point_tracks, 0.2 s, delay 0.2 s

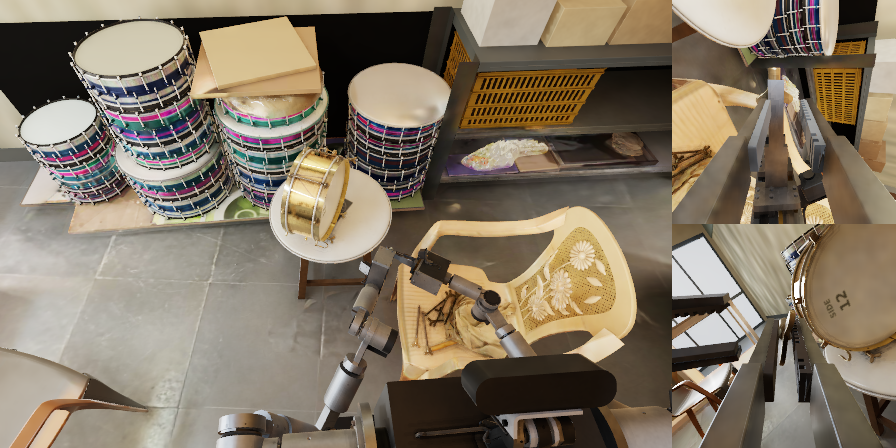R 156 80 1128, -87 -41 27, 41 -29 87, 9. L 146 90 1089, 33 -41 85, 22 -84 -50, 21. Camera 1328, 1 -58 -81
0: (426.9, 269.2, 1.095)
1: (387.4, 253.0, 1.116)
2: (390.2, 249.5, 1.141)
10: (377.0, 278.0, 0.988)
11: (389.2, 249.9, 1.079)
12: (385.1, 261.2, 1.099)

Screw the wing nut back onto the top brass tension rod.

0: (426.6, 269.2, 1.095)
1: (387.5, 252.6, 1.118)
2: (389.5, 250.2, 1.136)
10: (363.8, 252.1, 1.037)
11: (372.8, 229.4, 1.137)
12: (367.9, 240.7, 1.154)
